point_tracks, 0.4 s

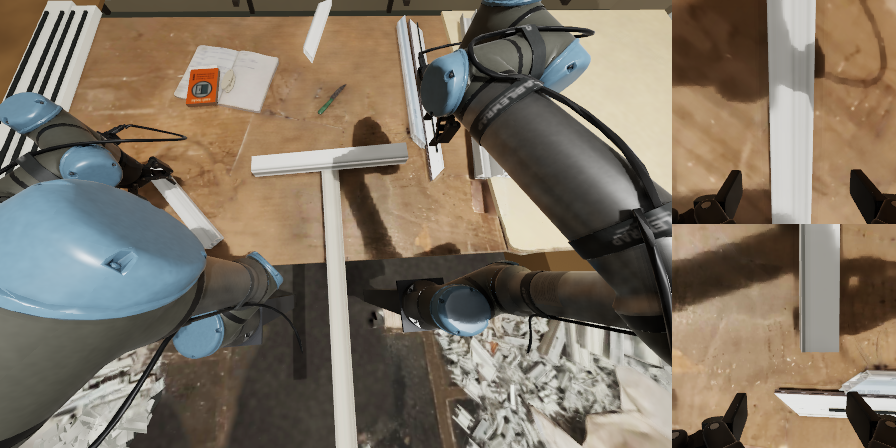R 262 -258 612, -4 29 96, -6 -96 28, 82. L -539 -99 672, -2 29 96, 72 -66 22, 88. Camera 737, 3 -28 -96
0: (453.2, 95.5, 0.498)
1: (433.2, 147.5, 0.598)
2: (426.4, 116.9, 0.627)
10: (125.7, 171.4, 0.557)
11: (176.1, 181.0, 0.684)
12: (144.8, 202.8, 0.661)

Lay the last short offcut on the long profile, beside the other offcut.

0: (453.3, 95.4, 0.498)
1: (433.2, 147.5, 0.598)
2: (426.3, 116.9, 0.627)
10: (131.7, 175.2, 0.575)
11: (179.7, 183.7, 0.702)
12: (149.4, 205.1, 0.679)
